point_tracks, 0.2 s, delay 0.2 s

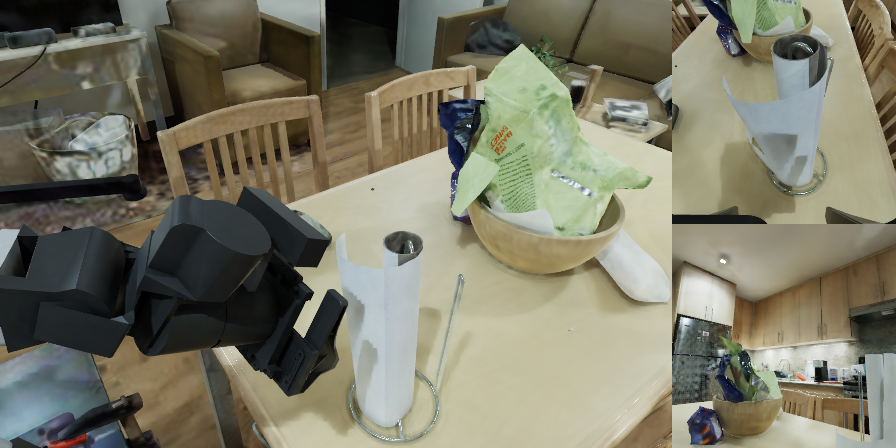R -32 124 504, 64 9 76, 65 48 -60, 74. Camera 603, 0 -81 -59
0: (211.6, 353.5, 0.412)
1: (280.7, 314.6, 0.532)
2: (334.5, 369.7, 0.476)

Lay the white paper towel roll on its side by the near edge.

0: (255.1, 437.5, 0.404)
1: (302.2, 354.3, 0.523)
2: (372.0, 403.1, 0.478)
